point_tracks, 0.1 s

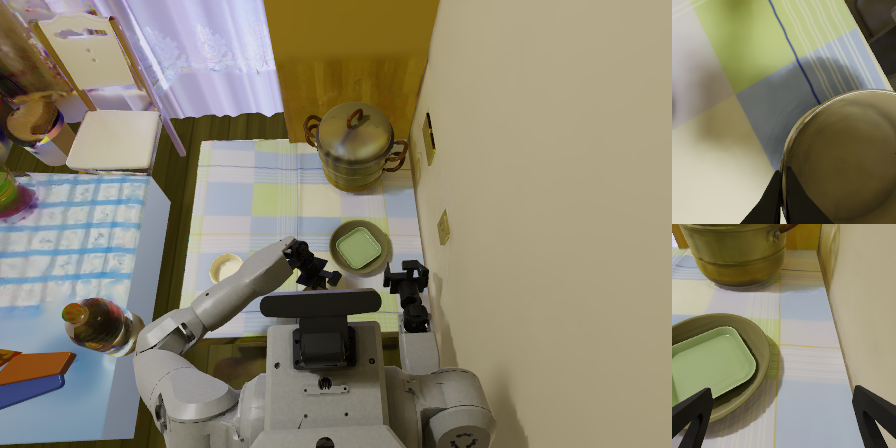R 211 129 1295, -4 -65 76, 100 -5 1, 89. L -44 203 1345, 37 62 70, -47 77 -43, 3. Camera 1377, -1 -45 -89
0: (409.3, 294.3, 1.204)
1: (385.4, 265.6, 1.294)
2: (419.7, 263.9, 1.296)
10: (307.6, 265.9, 1.261)
11: (321.0, 288.6, 1.340)
12: (324.4, 282.8, 1.350)

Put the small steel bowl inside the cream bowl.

0: (409.3, 294.3, 1.204)
1: (385.5, 265.6, 1.294)
2: (419.7, 263.9, 1.296)
10: (292.6, 261.6, 1.237)
11: (307.6, 283.7, 1.318)
12: (310.5, 278.5, 1.327)
